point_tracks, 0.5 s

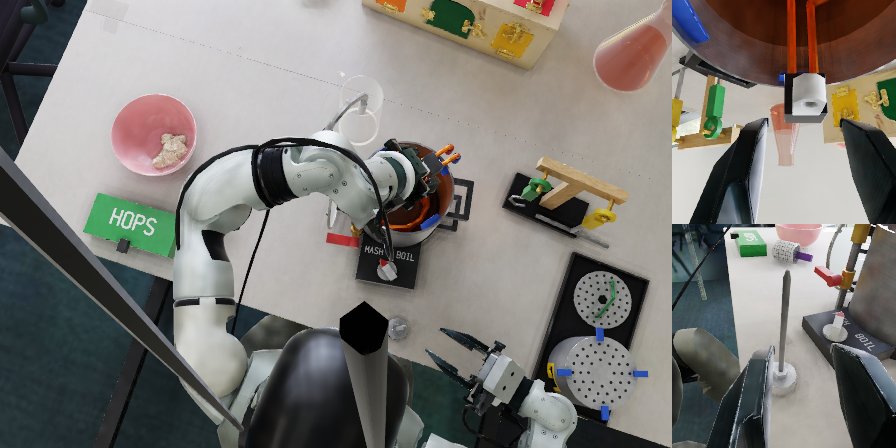R 145 166 822, -82 -49 29, 54 -83 15, 29. L 117 -75 789, 53 -19 83, -55 -82 16, 41. Camera 936, 0 -20 -98
0: (519.2, 393.5, 0.788)
1: (431.0, 359.2, 0.819)
2: (449.5, 328.7, 0.826)
10: (381.7, 179.5, 0.690)
11: (410.5, 149.4, 0.794)
12: (436.9, 186.3, 0.784)

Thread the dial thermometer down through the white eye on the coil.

0: (507.4, 385.0, 0.796)
1: (418.6, 357.0, 0.824)
2: (435.3, 325.1, 0.833)
10: (381.7, 179.5, 0.690)
11: (410.4, 149.2, 0.794)
12: (437.1, 186.5, 0.784)
